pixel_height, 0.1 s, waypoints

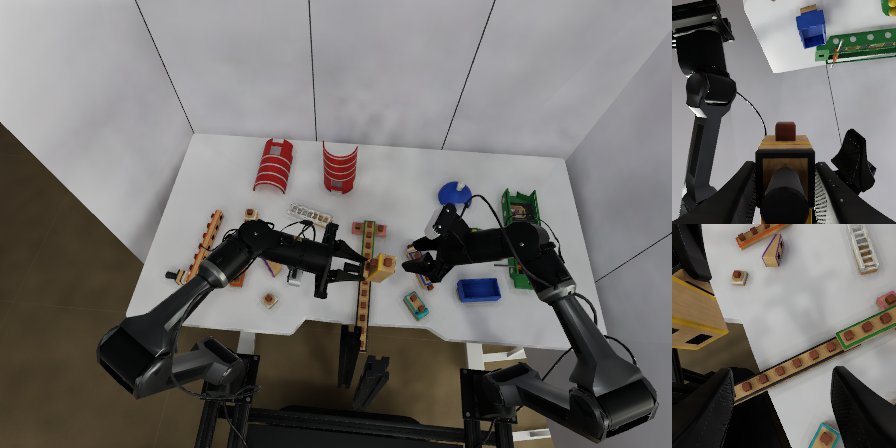R 161 730 341, -70 69 19, 46 23 86, 54. L 49 728 311, 89 44 -7, 15 -16 97, 31. Camera 993, 1 87 49, 100 -1 0

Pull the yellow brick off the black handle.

R406268301549460523501 L360267287498497488469
